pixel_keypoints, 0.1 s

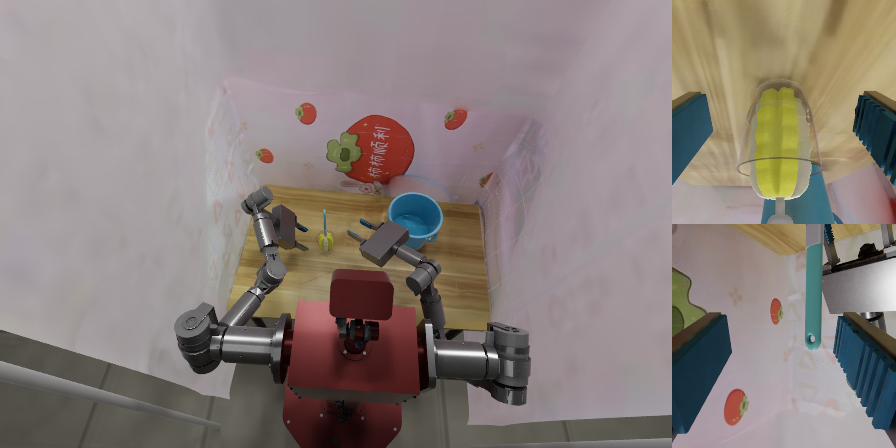R 72 14 1193, -68 -38 63, -69 63 -36, 54. L -125 59 1377, 55 39 74, -6 -86 50, 74. Camera 1303, 0 -51 -86

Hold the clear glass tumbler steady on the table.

R548528500527497498515516502 L452510516473510511474541511
